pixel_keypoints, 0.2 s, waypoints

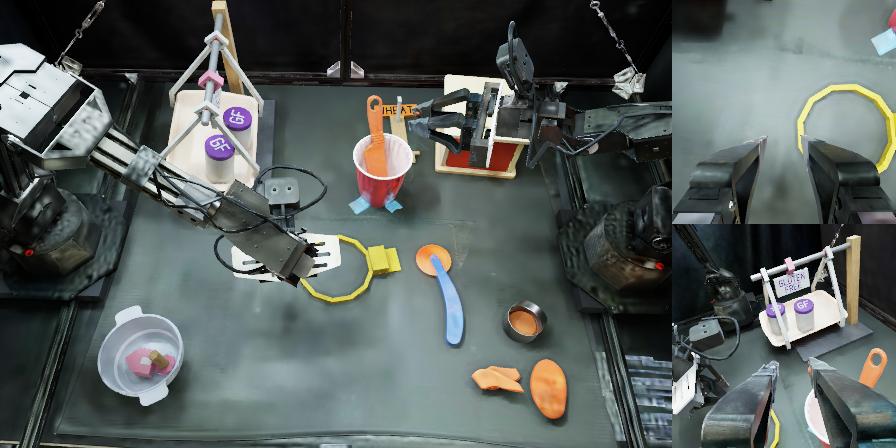R 115 -148 740, -95 -16 27, 30 -69 66, 22. L -77 61 842, -8 8 99, 99 -10 9, 30. Camera 812, 0 -52 -85

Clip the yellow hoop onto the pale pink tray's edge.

R671356500579357498585329502 L460552495475559495447564496
